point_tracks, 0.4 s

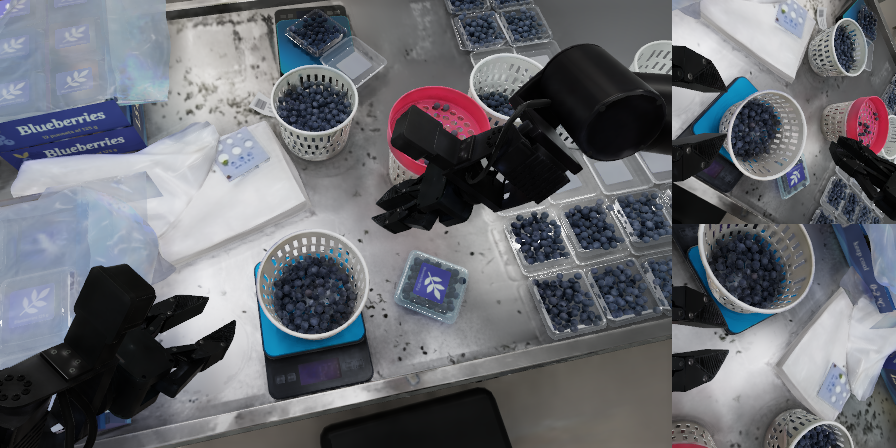R 77 -18 687, -52 21 83, 30 -86 41, 22. L -156 121 552, 39 -14 91, 79 57 -25, 43. Camera 826, 1 -41 -91
0: (439.3, 192.6, 0.588)
1: (381.3, 224.5, 0.678)
2: (388.2, 201.7, 0.696)
10: (137.2, 358.7, 0.443)
11: (231.2, 334.7, 0.544)
12: (195.4, 303.6, 0.560)

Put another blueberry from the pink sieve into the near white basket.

0: (466.0, 110.5, 0.627)
1: (415.6, 158.9, 0.720)
2: (417.6, 137.6, 0.737)
10: (137.0, 358.9, 0.443)
11: (231.3, 335.1, 0.544)
12: (195.0, 303.6, 0.560)
